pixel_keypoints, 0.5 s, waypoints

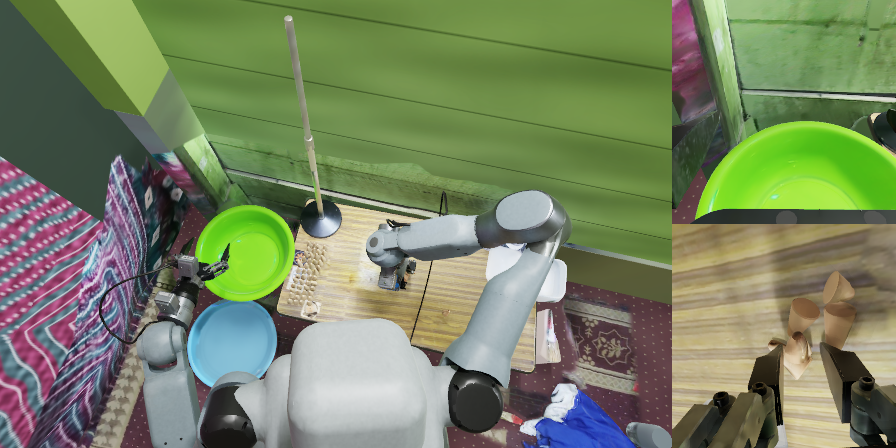R 226 151 1218, 34 30 89, -91 -13 40, 26. L -341 45 1043, 18 -77 61, 98 15 -10, 101. Camera 1210, -2 -38 -93

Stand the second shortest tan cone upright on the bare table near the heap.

R564561504576574506566571501
